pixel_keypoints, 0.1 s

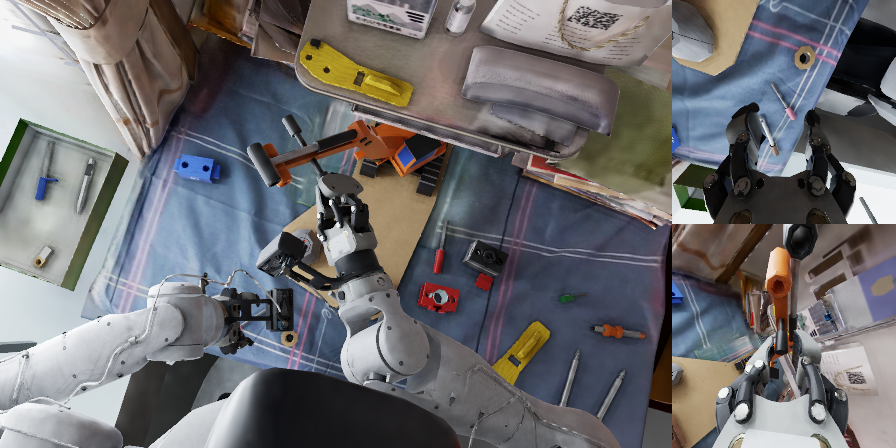R -10 -57 864, -31 -90 29, 51 -42 -75, 24. L -158 171 1090, 26 14 95, 5 99 -16, 56. Camera 1192, 0 -16 -99

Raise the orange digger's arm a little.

R519558503483454508502427500 L380646500411676500410614500
